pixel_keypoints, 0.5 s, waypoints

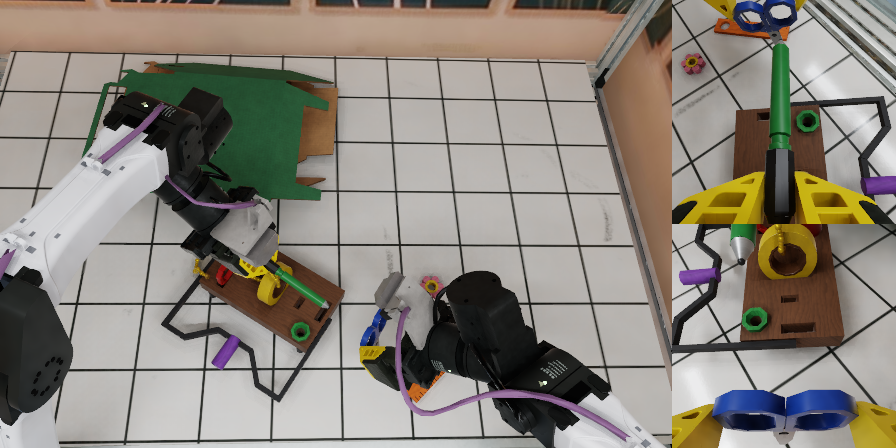R 58 139 746, -71 -5 70, 51 -72 47, 60. L -93 47 735, 58 64 50, -56 76 -31, 14. Camera 859, 5 -44 -90

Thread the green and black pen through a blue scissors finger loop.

R606681482507661468535596455 L362463500423565503433546497
